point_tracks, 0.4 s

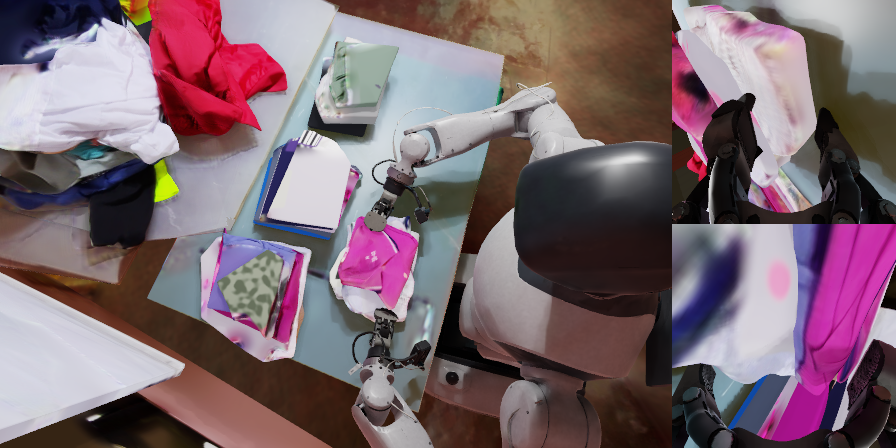R 106 10 1158, -42 87 26, -23 17 -96, 121. L 128 258 1115, 18 -58 80, -15 78 60, 49. Camera 1172, -1 -28 -96
0: (393.2, 189.3, 1.128)
1: (377.2, 223.2, 1.226)
2: (370.1, 232.1, 1.091)
10: (378.8, 356.1, 1.020)
11: (380.4, 327.2, 1.136)
12: (386.0, 310.8, 1.094)

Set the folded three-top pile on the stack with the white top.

0: (392.2, 191.3, 1.127)
1: (376.4, 225.0, 1.225)
2: (369.0, 234.3, 1.090)
10: (380.3, 353.8, 1.022)
11: (381.9, 325.4, 1.138)
12: (387.5, 308.8, 1.097)
